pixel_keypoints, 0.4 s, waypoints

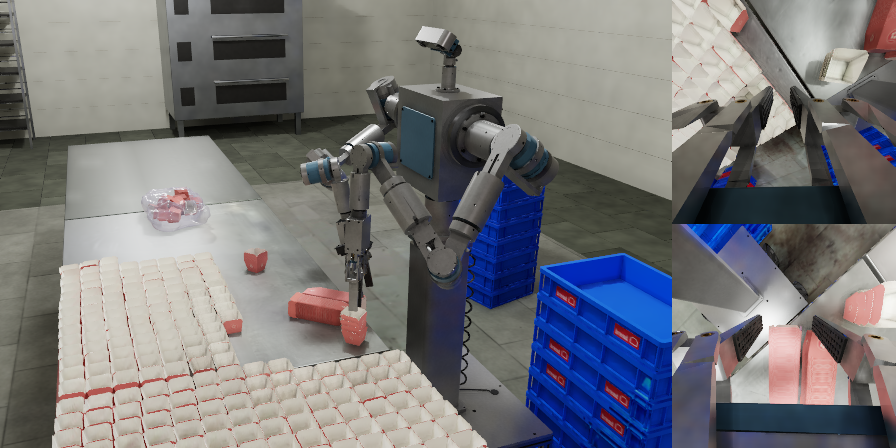R 80 185 1896, 22 94 24, -39 31 -86, 67. L 46 191 1628, -3 97 23, 30 -21 93, 23. Camera 906, 0 -94 -34

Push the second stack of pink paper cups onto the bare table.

R524540497538593494529607501 L521546500521612502517623498
